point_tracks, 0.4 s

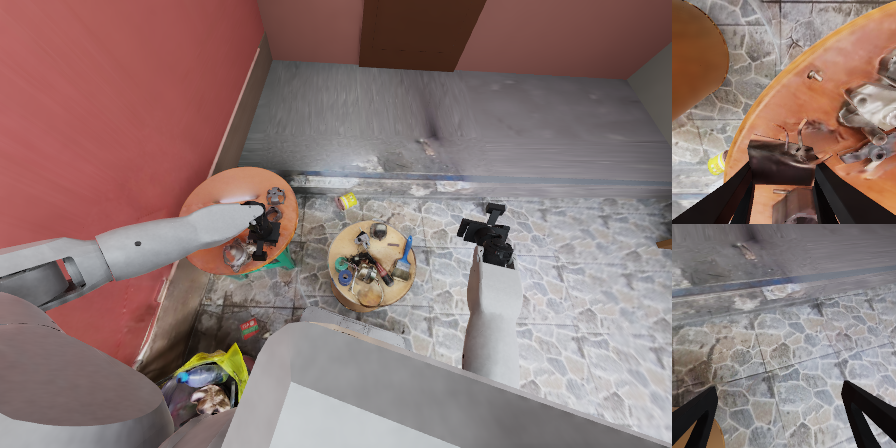R 495 2 784, 34 -39 86, 94 22 -27, 89. L -247 59 853, -1 41 91, -100 -3 0, 39. Base. Head 18 66. Camera 940, 0 -41 -91
0: (486.7, 240.1, 0.681)
1: (461.4, 221.1, 0.798)
2: (496.3, 228.1, 0.769)
10: (261.7, 227.0, 0.744)
11: (263.0, 239.4, 0.853)
12: (278.6, 239.9, 0.853)
base: (0.000, 0.000, 0.000)
head: (0.307, 1.158)

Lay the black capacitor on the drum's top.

0: (486.7, 240.0, 0.681)
1: (461.4, 221.1, 0.798)
2: (496.3, 228.1, 0.769)
10: (277.3, 225.4, 0.747)
11: (281.6, 238.4, 0.856)
12: (286.8, 237.5, 0.858)
base: (0.000, 0.000, 0.001)
head: (0.307, 1.160)
